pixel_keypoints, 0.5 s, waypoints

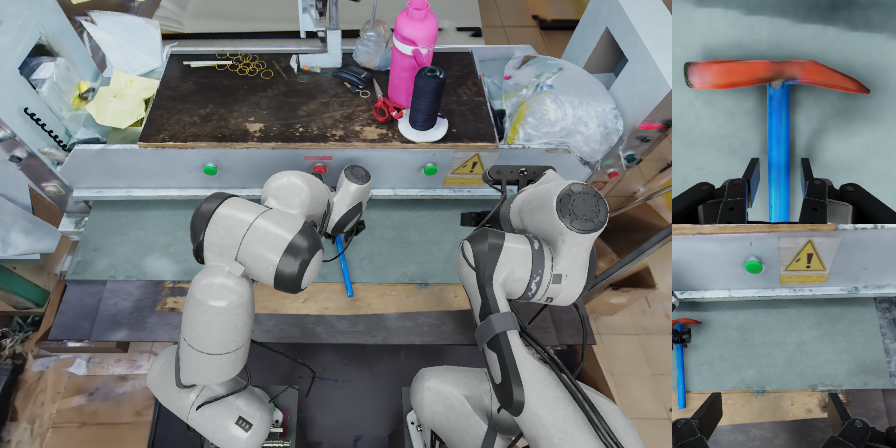R 331 -4 880, 3 5 100, 100 2 -3, 88. L 11 48 1296, -12 48 87, 98 -11 19, 38. Camera 1203, -2 -51 -86

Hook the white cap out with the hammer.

L512529460521553463495559462
